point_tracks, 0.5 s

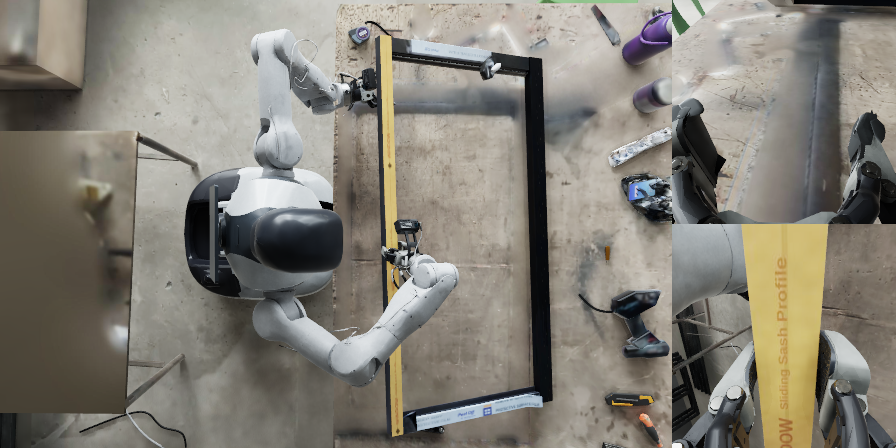R 165 78 1655, -43 -28 86, 90 -2 44, 42. L 191 -468 1858, 98 -17 9, 17 99 0, 100. Camera 1964, -2 -1 -100
0: (411.3, 262.8, 1.552)
1: (381.1, 249.9, 1.641)
2: (398.3, 249.1, 1.668)
10: (357.3, 93.0, 1.848)
11: (394.5, 104.9, 1.858)
12: (388.4, 70.6, 1.859)

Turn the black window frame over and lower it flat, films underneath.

0: (412.0, 262.9, 1.548)
1: (387.7, 249.5, 1.647)
2: (393.3, 249.3, 1.656)
10: (364.5, 130.0, 1.852)
11: (399.1, 147.5, 1.866)
12: (398.4, 112.8, 1.868)
